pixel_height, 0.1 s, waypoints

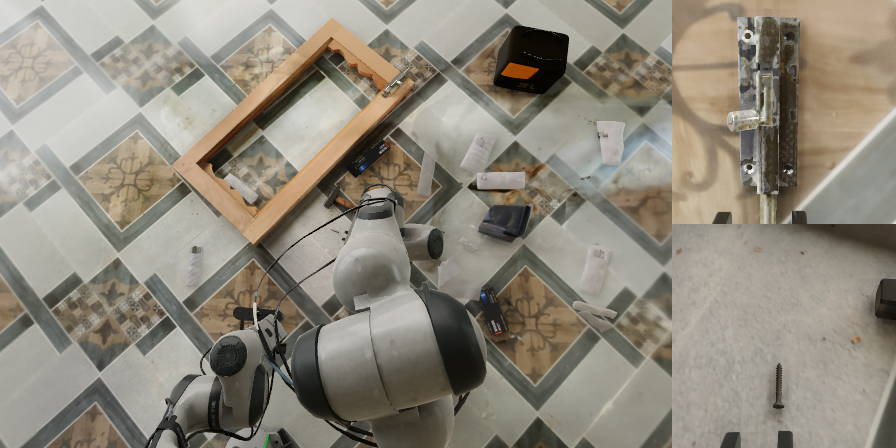R 33 1040 178, -53 82 19, 37 2 93, 20. L -199 1014 -133, 0 100 -7, 100 -1 -9, 30. Camera 1075, 0 98 21, 100 0 0

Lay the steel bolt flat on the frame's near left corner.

R348234039503500502501 L266345062499498500501
